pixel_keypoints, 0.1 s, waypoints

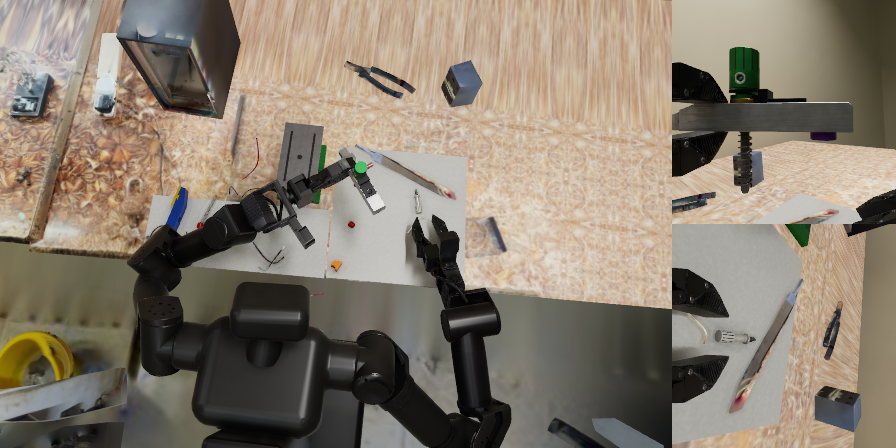R 247 -6 1439, -14 -68 72, 99 -14 5, 40. L 34 -142 1277, 87 -47 16, -5 24 97, 26. Camera 1445, 0 -28 -96

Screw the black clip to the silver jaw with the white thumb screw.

R600544503576501502600495503 L471447500514415491514411510
